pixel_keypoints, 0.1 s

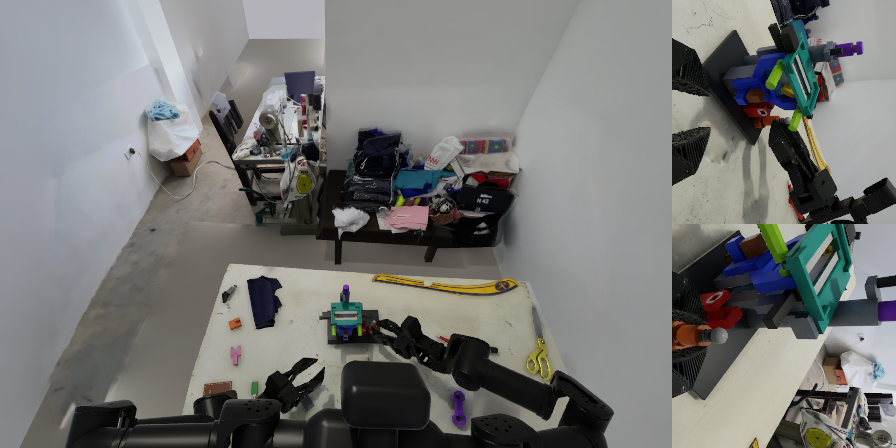R 138 356 1159, -63 -13 77, 68 -56 47, 19. L -52 433 1021, 66 -25 71, 69 56 -45, 29. Camera 1182, 1 -63 -77

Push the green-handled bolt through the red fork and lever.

R566675504538657507542651499 L453746500489722498477700502
